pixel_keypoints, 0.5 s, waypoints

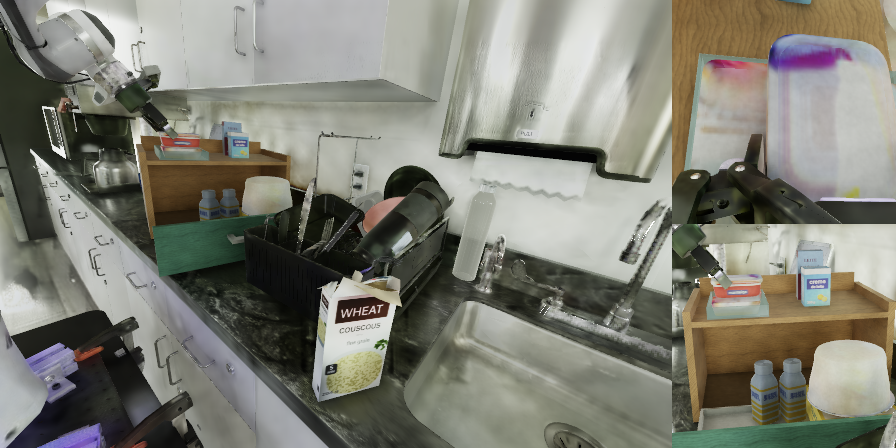R -502 -263 835, 53 68 51, 58 14 -80, 88. Camera 352, 9 -94 -32

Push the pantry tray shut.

R298305478332363481335356478
